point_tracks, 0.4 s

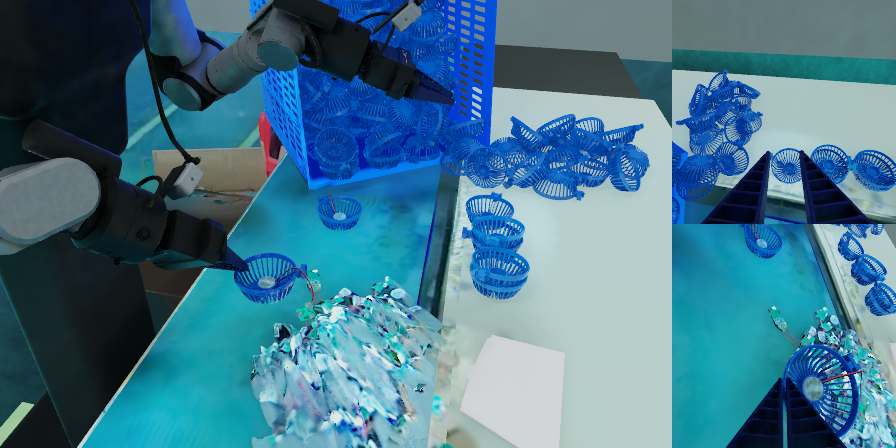R -133 59 790, 59 26 77, 81 -14 -57, 5. L 184 -209 919, 94 31 14, -5 55 -83, 30. Camera 599, 0 -83 -55
0: (172.2, 246.3, 0.698)
1: (235.1, 266.5, 0.798)
2: (247.9, 264.8, 0.783)
10: (380.4, 70.2, 0.902)
11: (450.3, 101.6, 0.898)
12: (446.9, 90.6, 0.940)

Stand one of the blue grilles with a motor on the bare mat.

0: (136.9, 279.8, 0.655)
1: (218.5, 307.7, 0.735)
2: (226.1, 309.3, 0.720)
10: (380.5, 70.1, 0.902)
11: (450.3, 101.5, 0.898)
12: (446.9, 90.5, 0.940)
